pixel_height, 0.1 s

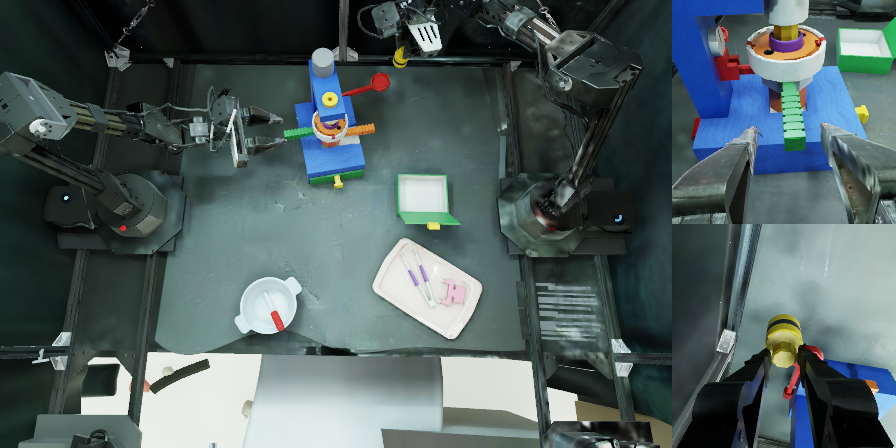R 163 836 651, -23 97 0, 32 8 -94, 21. L -115 854 453, 95 25 19, 19 1 -98, 41. Camera 983, 1 96 27, 100 -1 0

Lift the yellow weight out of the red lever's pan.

R414054132499500500479 L280132129500500500499
